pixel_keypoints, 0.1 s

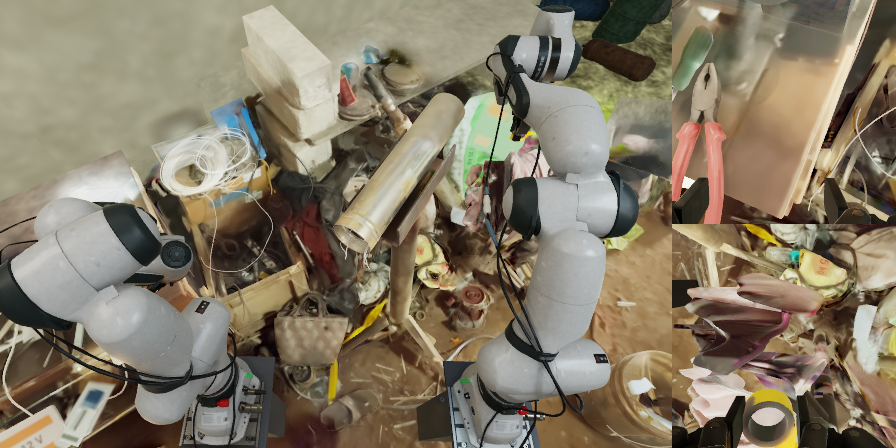R 540 -273 1152, 8 63 77, 15 -77 62, 40. L -529 169 1208, -43 27 86, 57 -65 50, 83. Camera 1195, 0 -51 -86

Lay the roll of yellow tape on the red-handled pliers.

R694300475681358488680353467 L342556494348550492325583493
